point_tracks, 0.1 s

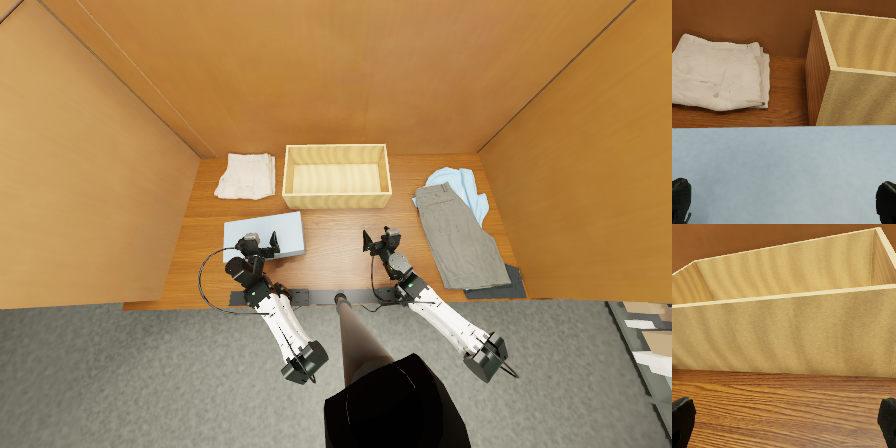R 159 28 750, -29 -80 52, 95 -16 28, 94. L -291 44 743, -4 -81 59, 100 -8 -4, 94. Camera 890, 0 -33 -94
0: (388.9, 258.1, 0.688)
1: (362.9, 233.6, 0.735)
2: (388.1, 228.7, 0.766)
10: (255.9, 263.3, 0.672)
11: (276.5, 234.0, 0.741)
12: (248.4, 236.2, 0.746)

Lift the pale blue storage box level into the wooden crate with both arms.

0: (371.5, 252.3, 0.663)
1: (345.1, 227.9, 0.708)
2: (369.9, 225.8, 0.757)
10: (233.0, 260.8, 0.631)
11: (260.8, 232.6, 0.702)
12: (232.2, 232.3, 0.713)
